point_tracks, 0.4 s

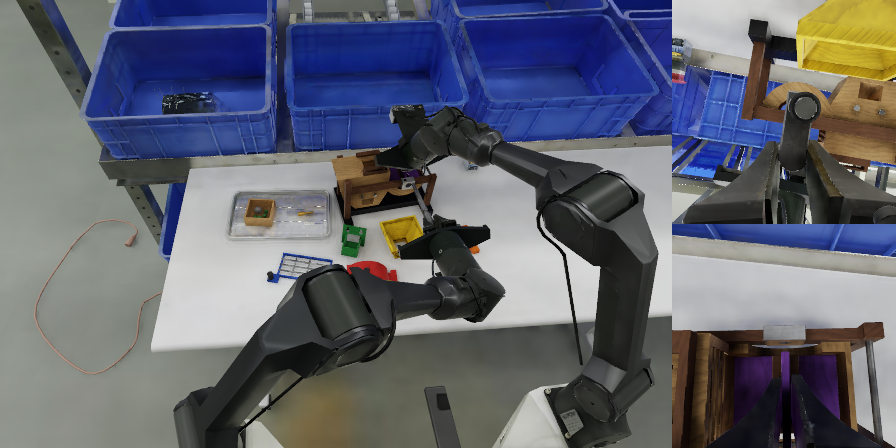R 149 -132 879, -13 11 99, 98 -16 15, 4. L 185 -1 777, -9 -47 88, -97 23 3, 15. Camera 733, 0 -63 -78
0: (422.7, 147.5, 0.761)
1: (398.7, 164.7, 0.878)
2: (409.2, 163.1, 0.881)
10: (453.1, 257.7, 0.672)
11: (422.9, 225.8, 0.777)
12: (440.4, 221.6, 0.776)

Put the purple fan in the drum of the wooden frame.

0: (422.7, 147.5, 0.761)
1: (399.6, 164.5, 0.878)
2: (408.3, 163.2, 0.881)
10: (452.9, 262.1, 0.676)
11: (426.1, 230.3, 0.782)
12: (436.1, 227.9, 0.782)
